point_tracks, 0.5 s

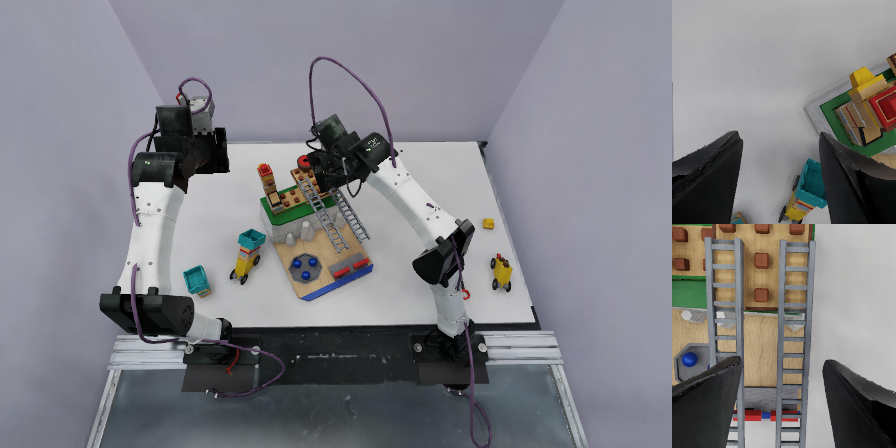R -6 -114 876, -28 -8 96, 89 -40 22, 55. L -296 -157 813, 1 -38 92, 100 1 0, 56. Camera 950, 1 -51 -86
0: (348.0, 178.3, 0.761)
1: (320.6, 185.9, 0.867)
2: (346.3, 175.2, 0.884)
10: (194.8, 171.3, 0.702)
11: (229.9, 159.8, 0.813)
12: (198.7, 159.4, 0.813)

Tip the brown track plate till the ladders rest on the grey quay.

0: (358.9, 184.9, 0.741)
1: (331.4, 197.6, 0.849)
2: (357.3, 186.8, 0.866)
10: (194.9, 171.1, 0.703)
11: (229.9, 159.7, 0.813)
12: (198.9, 159.3, 0.813)
